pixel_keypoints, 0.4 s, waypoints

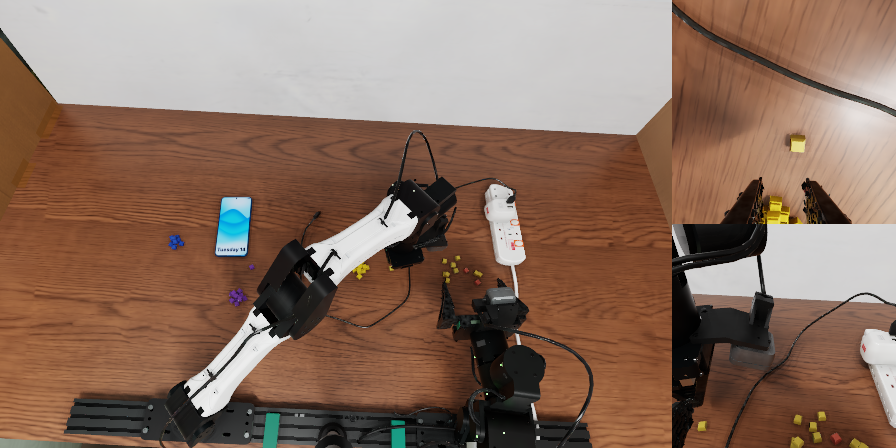R 250 114 751, -5 -82 56, 100 -6 0, 95. L 131 69 897, 1 41 91, 22 89 -40, 16. Camera 884, 2 -46 -89

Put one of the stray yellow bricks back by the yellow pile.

L567521518561565514557546512
